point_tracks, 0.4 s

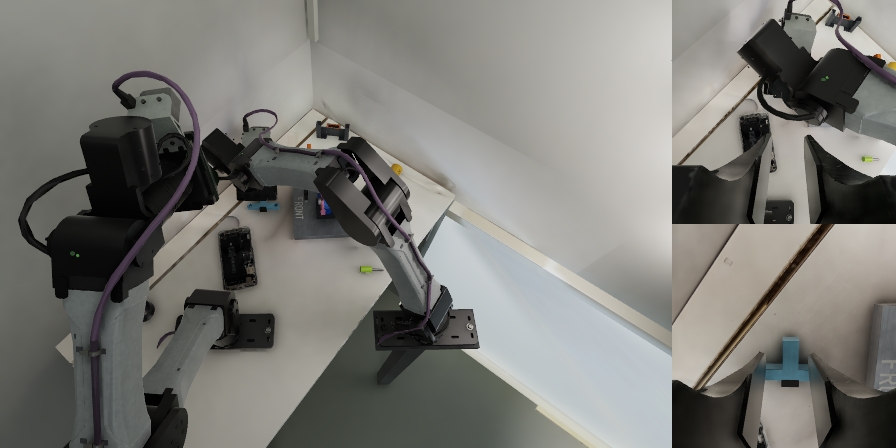R -177 -73 942, -5 -11 99, 100 -1 5, 35. L -203 -73 615, 6 -52 85, 99 -9 -13, 26. Camera 837, 1 -47 -88
0: (252.9, 194.7, 0.823)
1: (248.9, 192.8, 0.941)
2: (272.5, 192.7, 0.944)
10: (171.0, 215.0, 0.513)
11: (217.8, 174.5, 0.612)
12: (189.4, 177.8, 0.618)

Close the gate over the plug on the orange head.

0: (254.5, 197.3, 0.840)
1: (250.9, 195.6, 0.958)
2: (274.4, 195.6, 0.960)
10: (171.0, 215.2, 0.512)
11: (217.9, 174.5, 0.612)
12: (189.2, 177.9, 0.618)
